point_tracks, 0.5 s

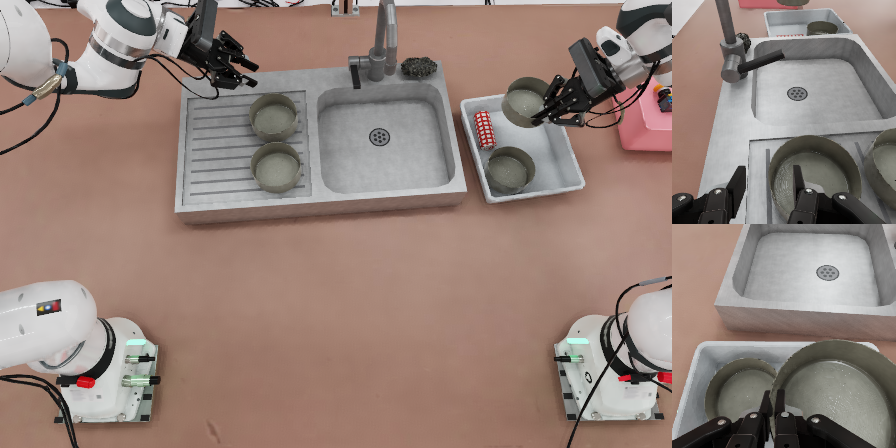R 458 -237 1030, -61 38 69, -18 -92 35, 8. L -192 -342 1041, 77 24 59, -1 93 -36, 43. Camera 1037, -1 -36 -93
0: (590.5, 88.5, 0.946)
1: (539.6, 124.7, 1.025)
2: (535.6, 114.5, 1.034)
10: (203.0, 50.9, 0.970)
11: (251.3, 86.3, 1.029)
12: (253.5, 64.1, 1.052)

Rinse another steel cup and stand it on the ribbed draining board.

0: (546.7, 96.6, 0.945)
1: (495.0, 124.6, 1.026)
2: (493.9, 117.1, 1.033)
10: (202.9, 51.0, 0.971)
11: (251.3, 86.3, 1.029)
12: (253.5, 64.1, 1.052)
